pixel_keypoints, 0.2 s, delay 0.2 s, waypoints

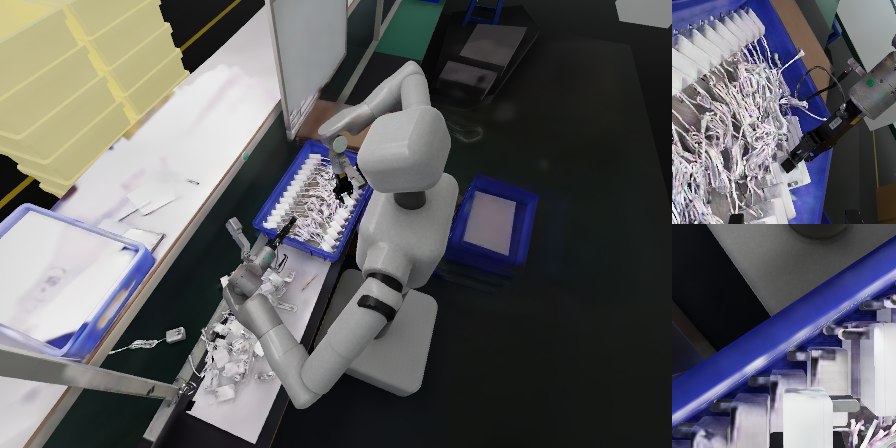R 39 -103 1290, 18 75 64, -82 47 -32, 25. L -160 6 1072, 35 -60 72, 54 -50 -68, 59. Camera 1102, 0 -54 -84

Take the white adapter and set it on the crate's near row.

R505426502512462499508465505 L435538500459493497447512503
